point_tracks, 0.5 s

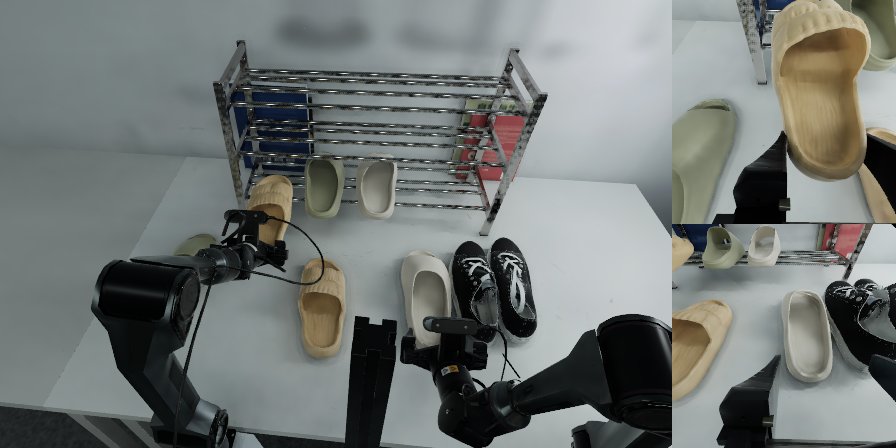R 197 216 795, 8 -27 96, 100 6 -6, 100. L -166 55 937, 8 -6 99, 100 6 -8, 75. Camera 806, 0 -70 -72
0: (450.0, 374.8, 0.679)
1: (407.1, 333.8, 0.798)
2: (469.9, 338.3, 0.791)
10: (247.2, 255.5, 0.817)
11: (283.4, 249.6, 0.933)
12: (242.2, 247.0, 0.940)

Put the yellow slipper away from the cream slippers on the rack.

0: (450.1, 374.7, 0.680)
1: (407.0, 333.7, 0.799)
2: (470.1, 338.2, 0.791)
10: (255.9, 217.3, 0.858)
11: (281.1, 219.7, 0.975)
12: (258.3, 218.2, 0.980)
